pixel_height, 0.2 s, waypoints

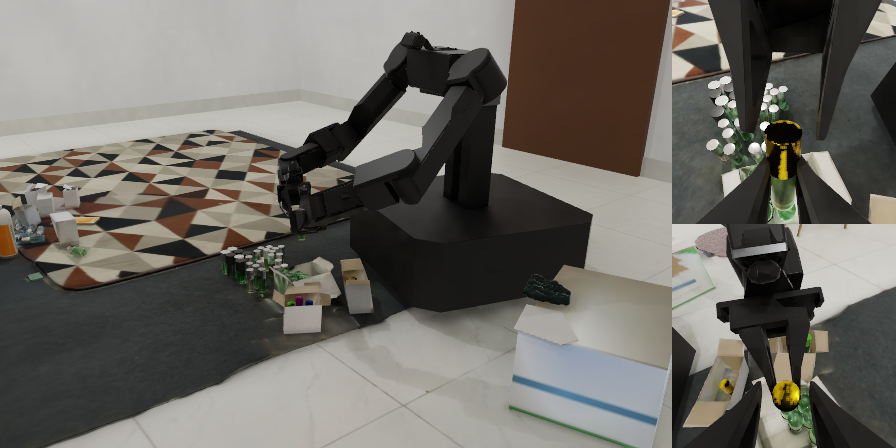R -111 608 1775, 19 42 -89, -98 7 -18, 37. L -105 647 1755, -29 48 83, 94 1 33, 17. Camera 879, 0 34 94, 100 0 0

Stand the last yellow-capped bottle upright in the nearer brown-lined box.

R298220244486493502512 L300227231515498506494
